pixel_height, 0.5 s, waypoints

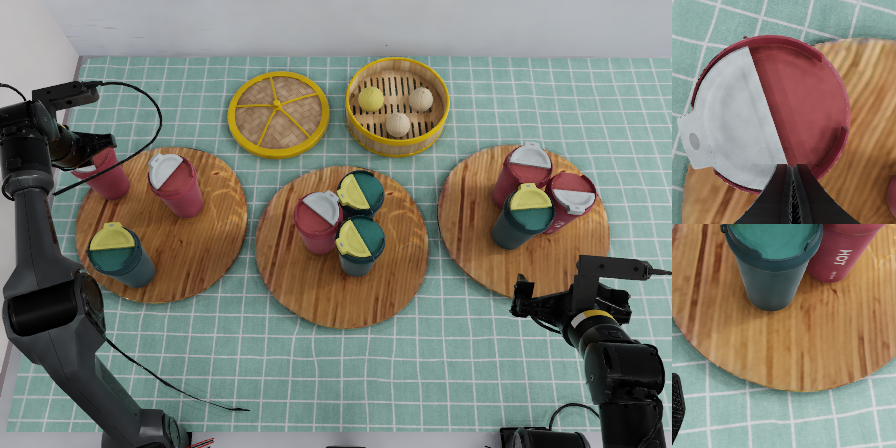R 322 747 217, 11 74 66, 99 -5 -11, 99. L -449 783 463, -10 94 33, 96 0 27, 0. Camera 969, -1 92 39, 100 1 0

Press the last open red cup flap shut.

R558286222500500500501 L151169218500526500500
